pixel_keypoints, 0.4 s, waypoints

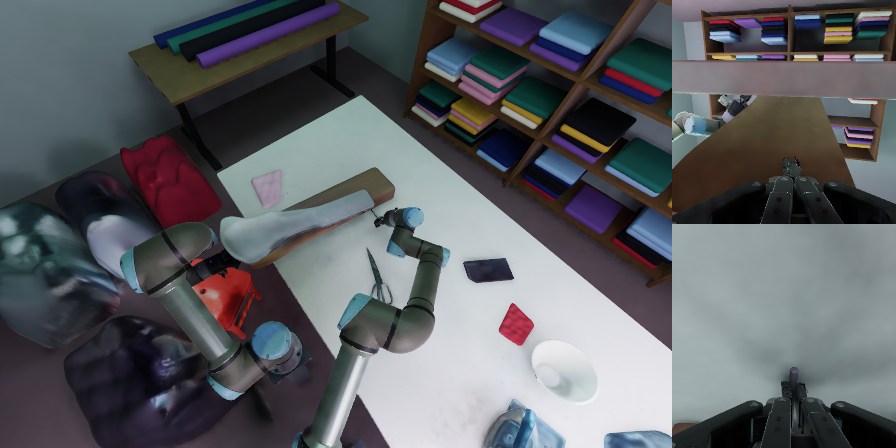R 204 -22 1440, -28 1 96, -87 42 -26, 7. L -378 101 1313, 88 -47 10, -46 -75 47, 0. Camera 1225, 0 -53 -85

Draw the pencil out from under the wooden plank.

R555492498545491497542493499 L386555498411534496411536500
